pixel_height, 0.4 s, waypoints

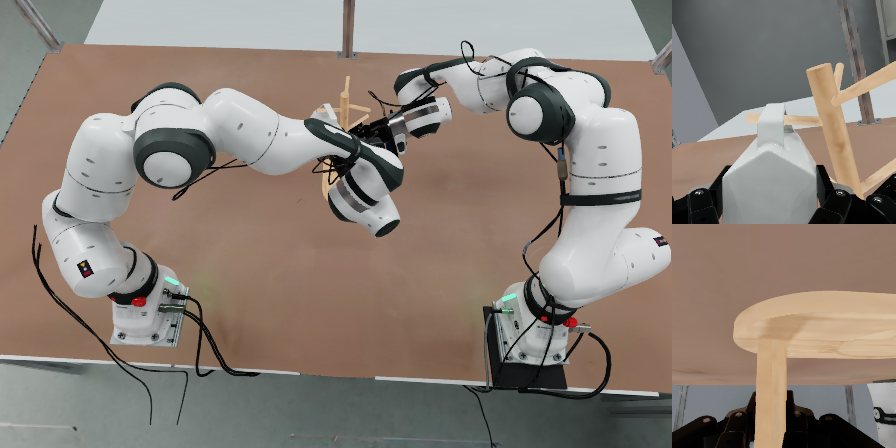R 18 1020 780, -91 41 -10, 11 0 -99, 25. L -13 862 709, -38 13 92, 90 30 33, 70. Camera 1087, 0 90 44, 100 0 0

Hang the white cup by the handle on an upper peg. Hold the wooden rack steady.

R340147066500501500475 L331132223501500500460
